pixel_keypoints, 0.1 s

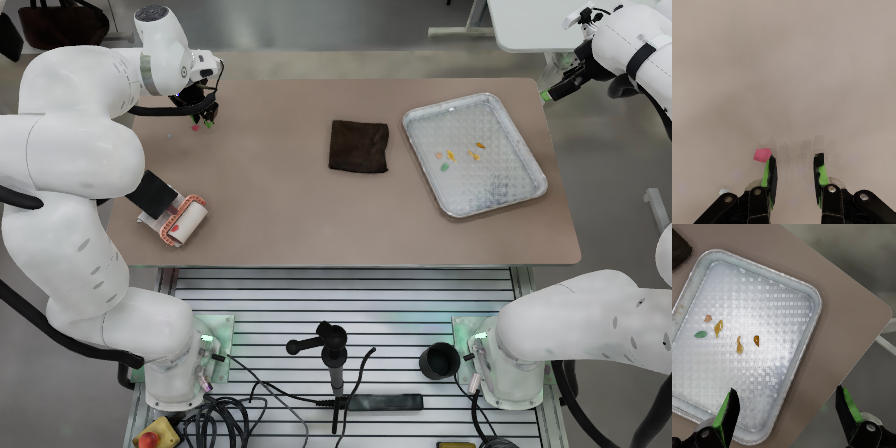R 499 -312 951, -29 9 95, 74 -61 28, 87. L -371 -286 1158, 1 41 91, 93 33 -16, 36. Camera 971, -1 -42 -91

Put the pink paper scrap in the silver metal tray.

R763262500701317499731278501 L350302508373352506356344507
